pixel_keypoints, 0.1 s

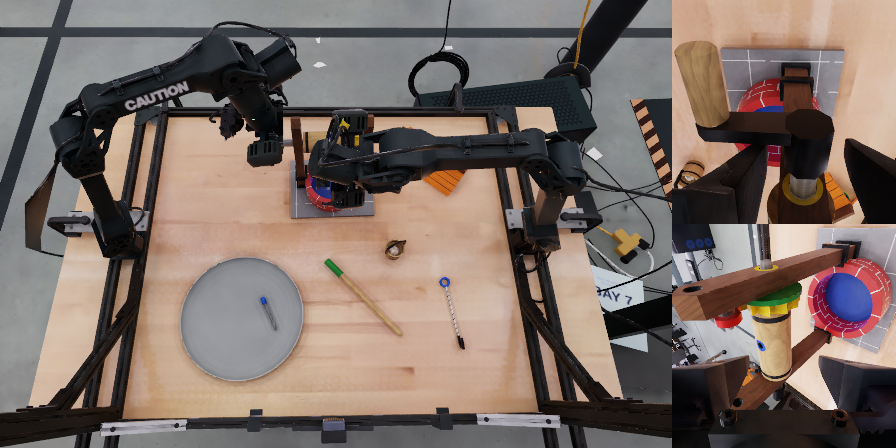R 0 -140 825, -35 -34 87, -1 93 36, 69. L -115 -169 859, 24 34 91, -4 -93 36, 41. Camera 933, 2 -36 -93

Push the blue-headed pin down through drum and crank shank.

R525428500501371500500442500 L420325500444357501444399499
